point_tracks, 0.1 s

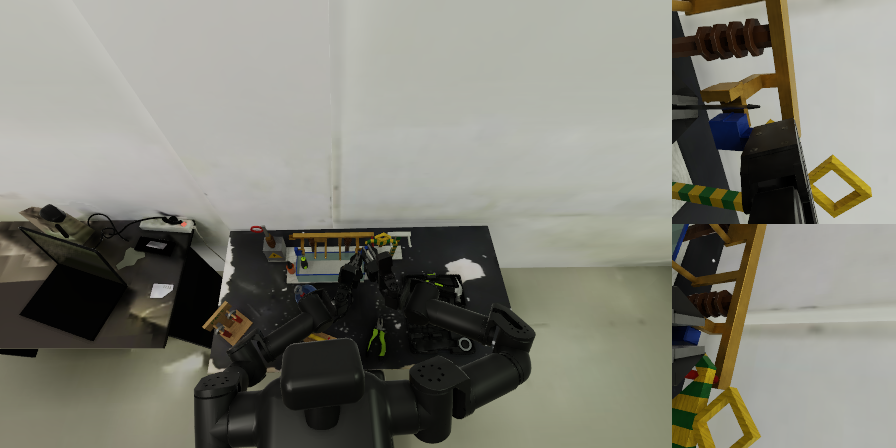R 115 97 1148, -33 -62 72, 94 -31 16, 15. L 85 131 1221, 35 -68 64, 93 32 -17, 3. Camera 1300, 0 -47 -89
0: (381.3, 274.4, 1.062)
1: (362.8, 252.0, 1.145)
2: (371.6, 248.9, 1.151)
10: (347.7, 282.1, 1.144)
11: (360.5, 258.6, 1.219)
12: (354.9, 256.5, 1.223)

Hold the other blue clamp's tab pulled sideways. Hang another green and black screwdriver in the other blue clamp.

0: (381.8, 274.4, 1.062)
1: (365.3, 251.3, 1.146)
2: (370.4, 249.6, 1.149)
10: (347.3, 282.2, 1.146)
11: (359.6, 258.5, 1.222)
12: (354.8, 256.8, 1.225)
